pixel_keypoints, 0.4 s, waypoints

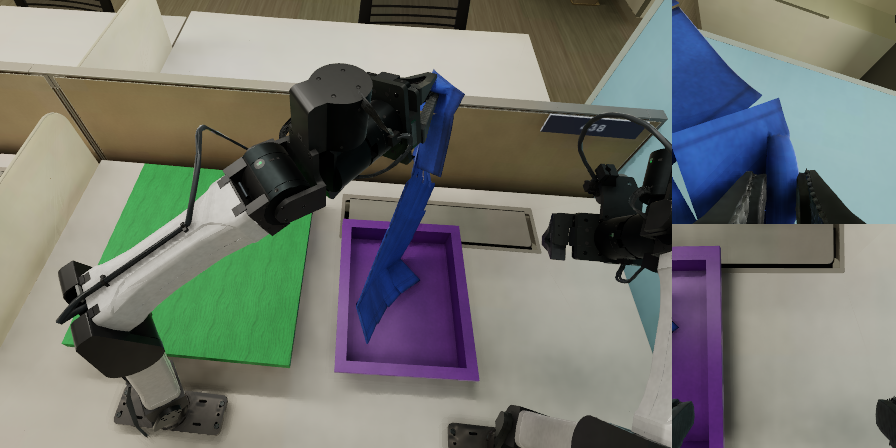R 385 29 643, 1 10 99, 100 9 -2, 81. L 116 -171 510, 68 -60 42, -18 -70 -69, 12. Camera 858, 3 -55 -84

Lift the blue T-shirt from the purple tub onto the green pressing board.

R793520500706523500772531500 L514341426576230411579253399
